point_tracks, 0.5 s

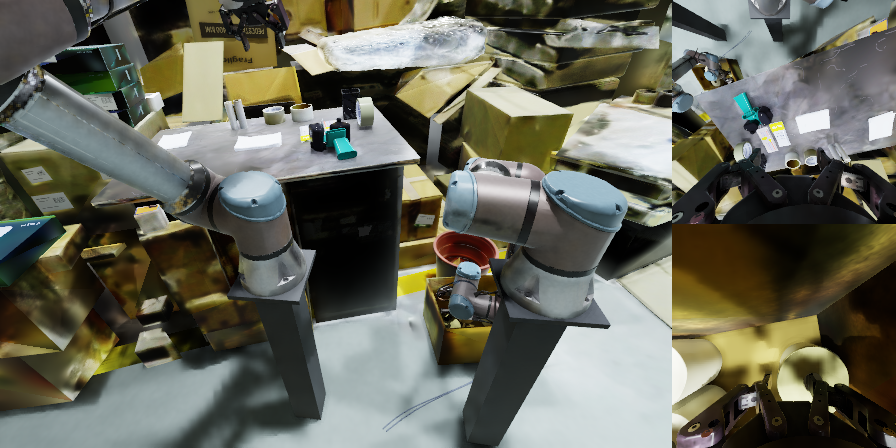R 476 409 1219, 8 81 58, -99 -2 17, 58. L -178 -442 772, 15 45 88, -98 -4 18, 88. Camera 1159, -8 -81 -58
0: (460.5, 307.2, 1.150)
1: (466.1, 327.8, 1.213)
2: (445.6, 326.2, 1.226)
10: (246.0, -4.4, 0.666)
11: (245.5, 49.6, 0.782)
12: (285.7, 46.7, 0.762)

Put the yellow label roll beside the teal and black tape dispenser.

0: (461.0, 304.1, 1.139)
1: (459.2, 324.6, 1.206)
2: (453.2, 324.1, 1.210)
